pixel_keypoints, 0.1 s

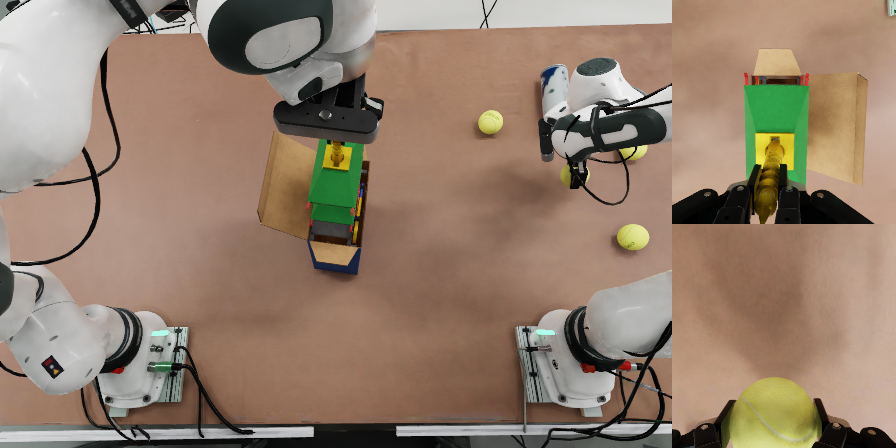R 641 -128 1080, 33 54 77, 18 -84 51, 68. L 1 -140 631, 1 35 94, -99 -14 6, 19. Camera 1039, -1 -35 -94

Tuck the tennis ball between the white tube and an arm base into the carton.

R743382484736440495734419477 L500292500495367499507370501
